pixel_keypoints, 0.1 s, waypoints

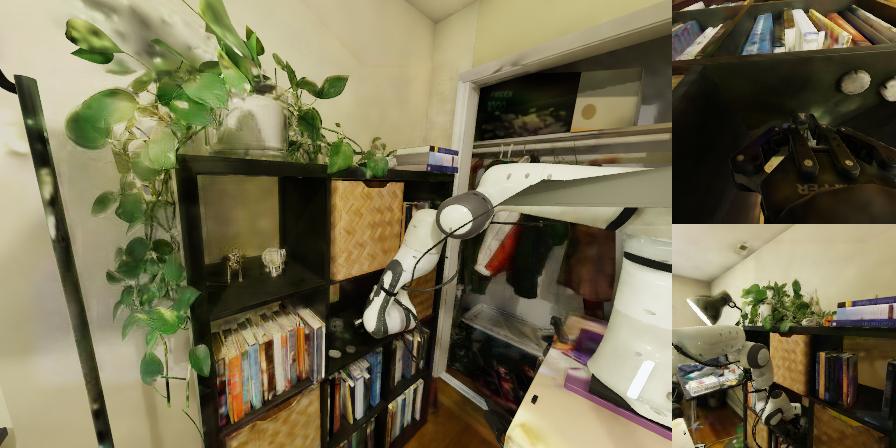R 108 451 981, -28 76 59, -86 7 -51, 22. Camera -46, 2 -98 -19

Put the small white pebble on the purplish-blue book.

R536633495529654489524657500
